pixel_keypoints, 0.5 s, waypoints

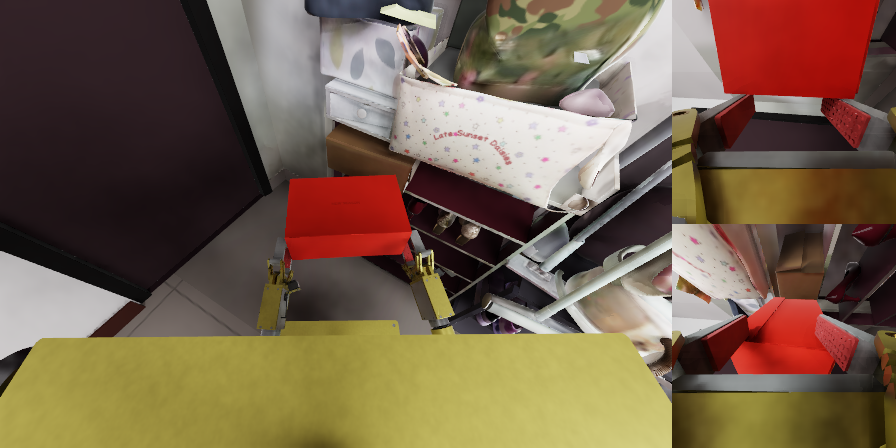R 191 39 608, -22 -90 39, -2 40 92, 72. L -132 55 598, 7 -92 39, 1 39 92, 73. Base. Camera 596, 0 -56 -83

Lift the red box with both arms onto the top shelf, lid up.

R586590498574514504564530492 L443602499455539494448524506 B500500509
